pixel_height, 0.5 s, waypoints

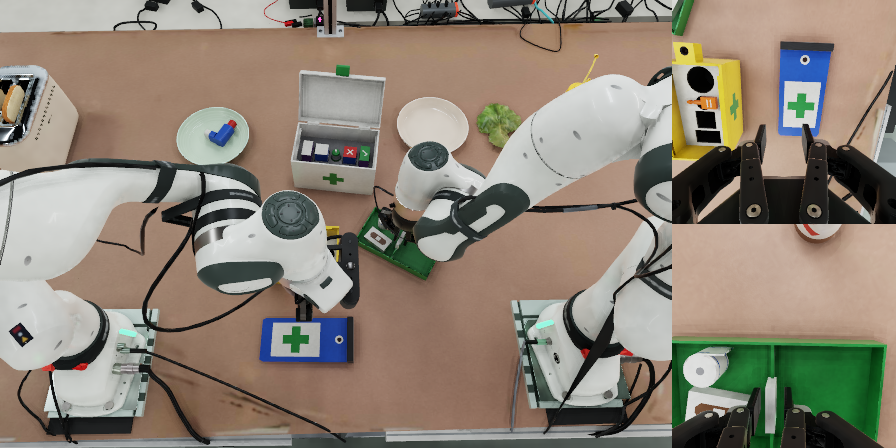R 158 1036 467, -1 100 0, 87 1 -49, 24. L -59 861 265, 0 100 0, 2 0 -100, 40. Camera 1070, 0 90 44, 100 0 0

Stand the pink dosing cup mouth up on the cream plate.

R410214152500499500501 L307297210500500500499
